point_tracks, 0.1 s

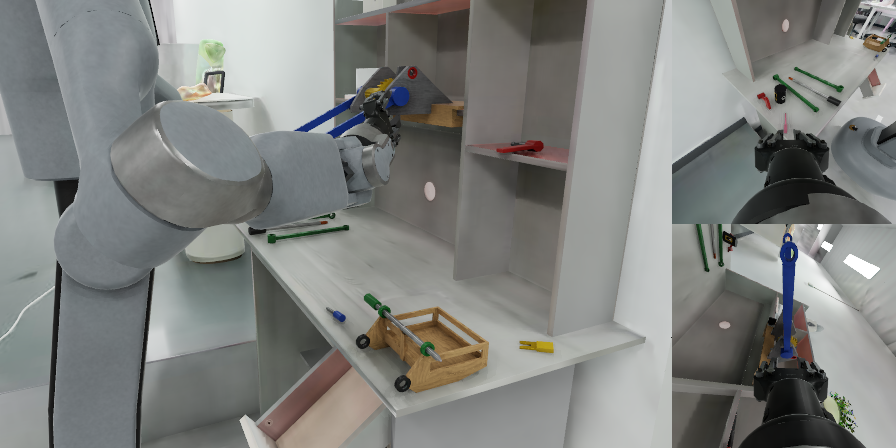R 105 -221 944, 31 -53 79, -38 -83 -41, 45. L -278 -82 1547, 59 80 -5, -37 21 -91, 24. Camera 410, 0 -96 -28
0: (376.5, 129.9, 0.849)
1: (398.3, 121.3, 0.957)
2: (386.6, 88.8, 0.930)
10: (222.1, 165.7, 1.553)
11: (241.0, 198.2, 1.527)
12: (248.6, 195.9, 1.567)

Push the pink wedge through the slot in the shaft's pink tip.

0: (376.5, 129.7, 0.849)
1: (398.1, 121.1, 0.957)
2: (386.5, 88.8, 0.930)
10: (222.1, 167.2, 1.557)
11: (241.0, 199.8, 1.532)
12: (248.5, 197.3, 1.571)
